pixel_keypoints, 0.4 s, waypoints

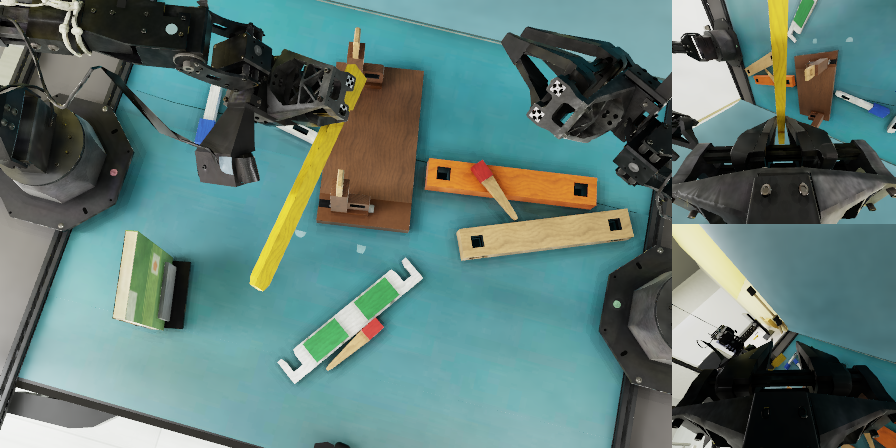R 182 -178 633, -67 -69 26, 63 -36 69, 38. L -3 -121 751, 61 23 76, -76 -12 64, 12. Camera 979, 0 -23 -97

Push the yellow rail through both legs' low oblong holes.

R758367466654236477677239481 L451254503522316488535311497
